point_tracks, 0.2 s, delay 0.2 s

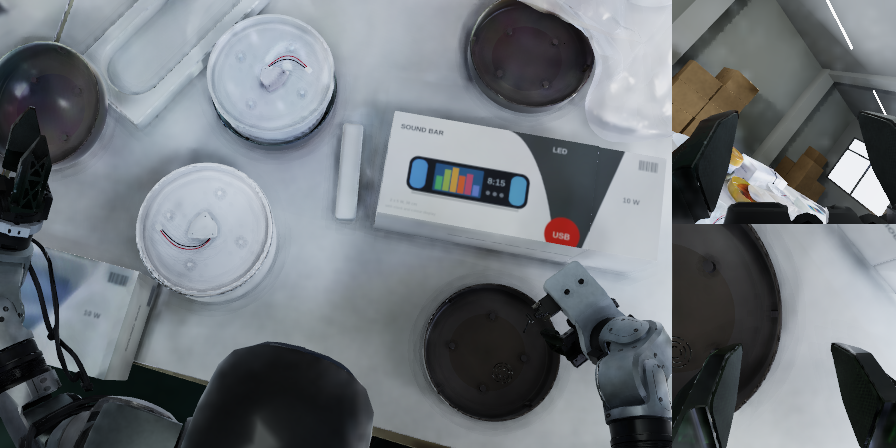R 285 122 908, -18 -5 98, 83 -54 12, 49. L -304 -94 734, 39 -85 -36, 44 51 -74, 69. Camera 978, 0 -21 -98
0: (617.6, 342.3, 0.790)
1: (542.2, 337.5, 0.904)
2: (585.7, 306.7, 0.912)
10: (8.3, 231.8, 0.777)
11: (41.8, 150.6, 0.701)
12: (29.5, 113.7, 0.767)

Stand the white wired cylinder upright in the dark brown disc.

0: (623.0, 340.6, 0.773)
1: (542.6, 336.9, 0.886)
2: (591.4, 302.4, 0.895)
10: (7.8, 231.5, 0.776)
11: (42.0, 150.5, 0.700)
12: (29.5, 113.1, 0.767)
